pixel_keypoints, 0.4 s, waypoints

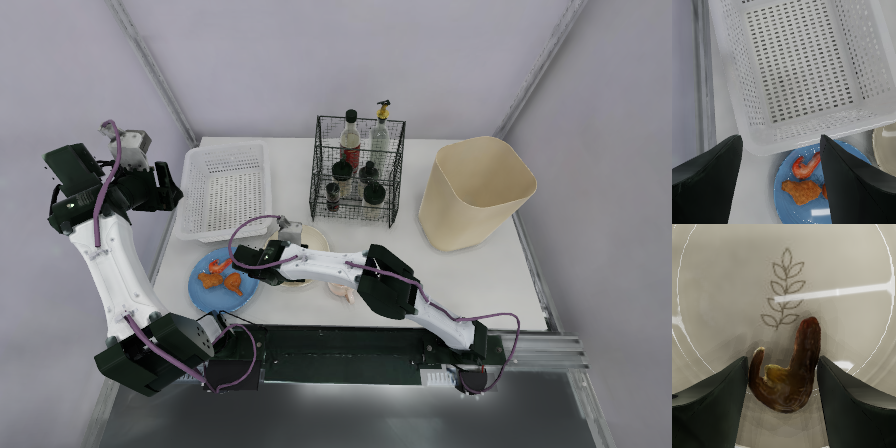R -127 129 872, 9 -10 99, 99 9 -8, 49. L -389 -75 686, 8 -42 90, 100 7 -6, 56. Camera 837, -1 -51 -86

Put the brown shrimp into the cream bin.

R446580484452562484461564488 L295481501347453501318450500
